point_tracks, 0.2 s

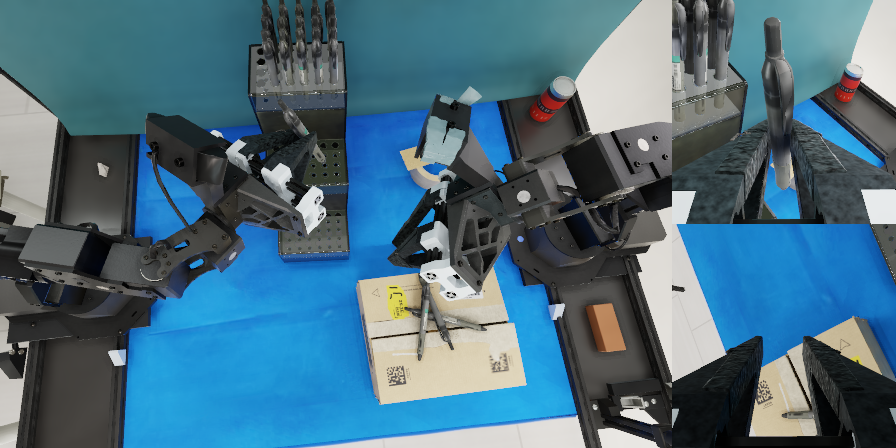R 74 28 427, -66 35 67, 30 -70 65, 22. L -36 -99 421, 59 -71 38, 80 48 -35, 8. Camera 779, 0 -29 -96
0: (497.1, 210.1, 0.346)
1: (395.8, 262.2, 0.413)
2: (402.5, 235.6, 0.441)
10: (231.3, 210.2, 0.375)
11: (314.0, 142.3, 0.416)
12: (295.4, 132.8, 0.426)

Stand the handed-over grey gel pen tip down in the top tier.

0: (502.1, 233.5, 0.361)
1: (408.4, 279.5, 0.436)
2: (419.0, 255.0, 0.463)
10: (215.7, 187.5, 0.376)
11: (295.8, 123.5, 0.424)
12: (282.4, 116.8, 0.431)
